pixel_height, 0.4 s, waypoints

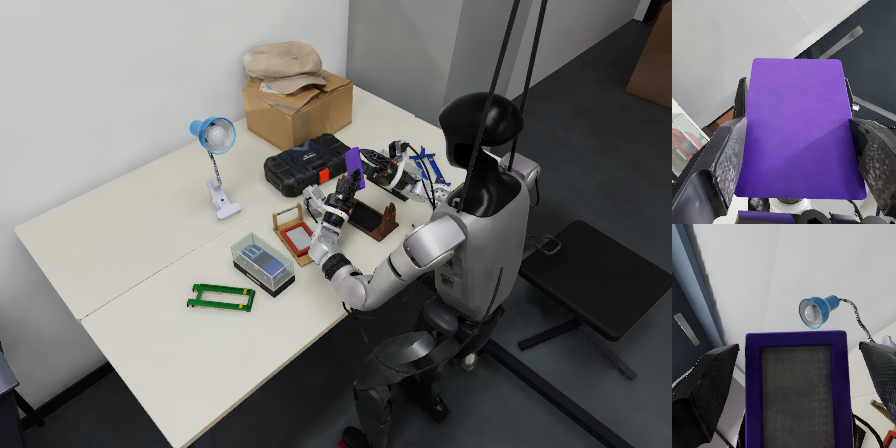R 53 745 980, -87 -47 16, -29 74 60, 82. L 39 770 939, 38 -51 77, 29 -73 -62, 66. Camera 961, 0 71 71, 100 0 0

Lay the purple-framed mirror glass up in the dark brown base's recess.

R357156220503500501500 L352176191500500500458
